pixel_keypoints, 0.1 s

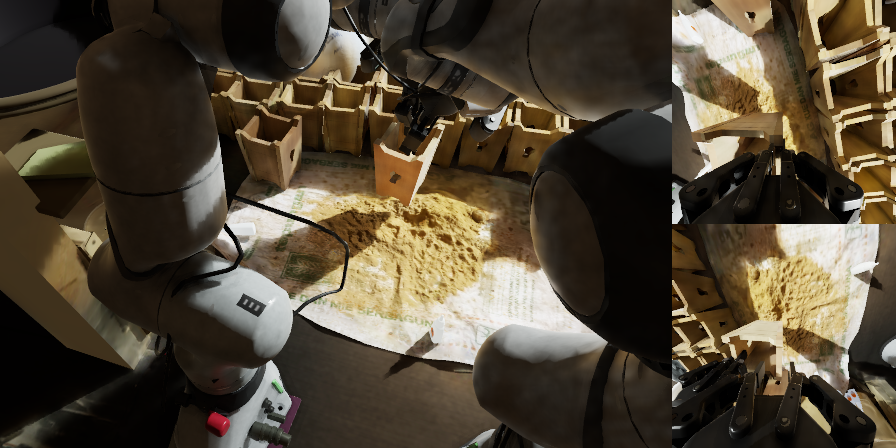R 137 -153 841, -24 42 88, -45 75 -48, 44. L 154 -197 955, 4 67 74, 49 -66 57, 11. Camera 845, -2 -62 -79

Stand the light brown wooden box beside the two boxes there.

R602303501580350503565387501 L586272494584350488580358494
